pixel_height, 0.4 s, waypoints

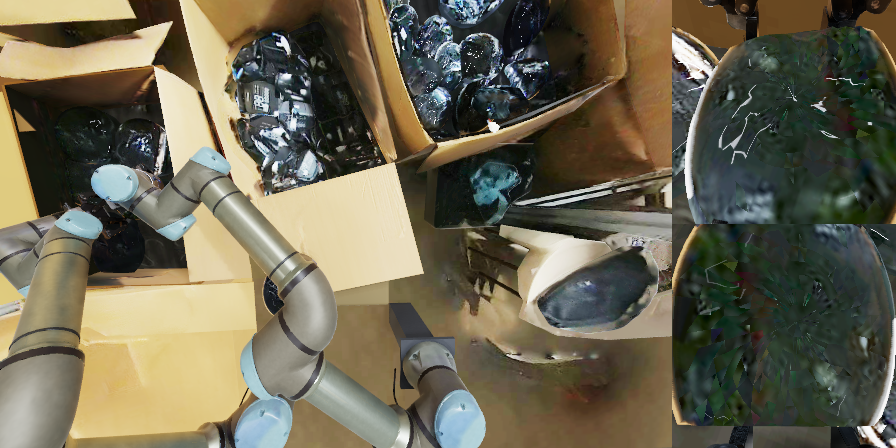R -533 841 1, -32 95 -3, -44 -12 89, 45. L -638 840 -53, 42 86 28, 44 7 -89, 61. Camera 1089, 1 99 -13, 100 -1 0

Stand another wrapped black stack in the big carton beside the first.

R161190244500499501499 L130206243500500499499
